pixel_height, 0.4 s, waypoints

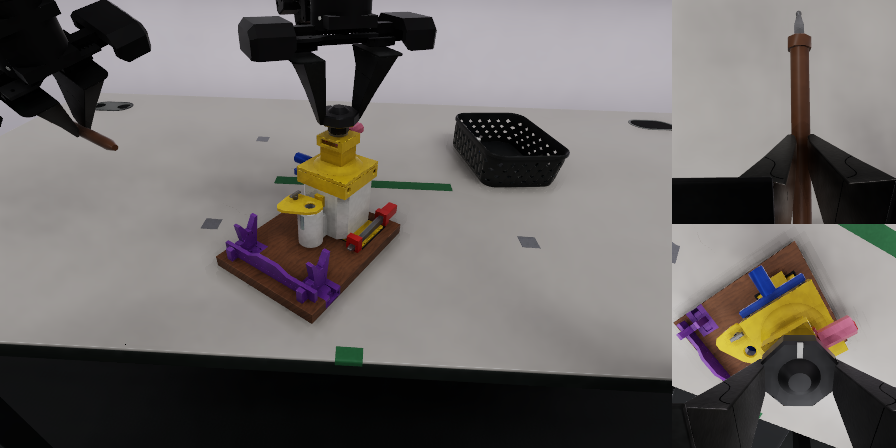R 6 137 388, 0 100 0, 92 0 39, 42. L -269 149 368, -17 90 41, 56 -25 79, 11. Camera 301, 1 60 80, 100 -2 0

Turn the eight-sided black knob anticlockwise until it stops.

R339110165501498500514 L078124152499500499489
